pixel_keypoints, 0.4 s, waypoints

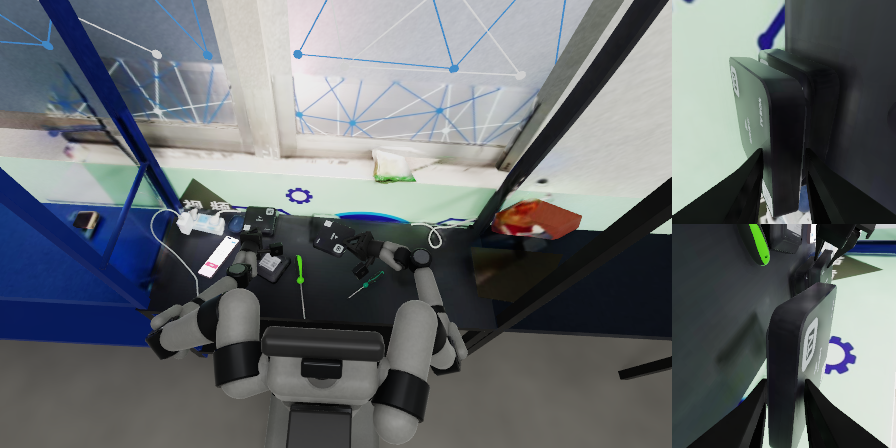R 39 67 1241, -82 -11 56, -38 -63 -68, 25. L -282 31 1329, 6 -53 85, -6 85 53, 28. Camera 1221, 2 -52 -85

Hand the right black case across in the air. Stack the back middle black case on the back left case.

R543538500513534496510526504 L414543500423518496422508504
